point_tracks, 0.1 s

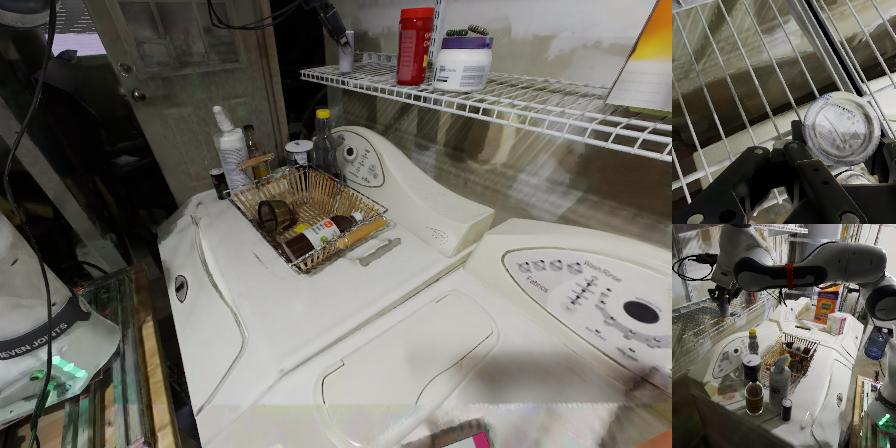R 23 -461 717, 53 61 59, 19 60 -78, 42. Camera 437, -4 -80 -60
0: (318.7, -2.0, 0.646)
1: (342.3, 47.1, 0.741)
2: (347.4, 49.3, 0.693)

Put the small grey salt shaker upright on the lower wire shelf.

0: (322.0, 2.7, 0.652)
1: (346.2, 51.7, 0.732)
2: (348.1, 52.6, 0.716)
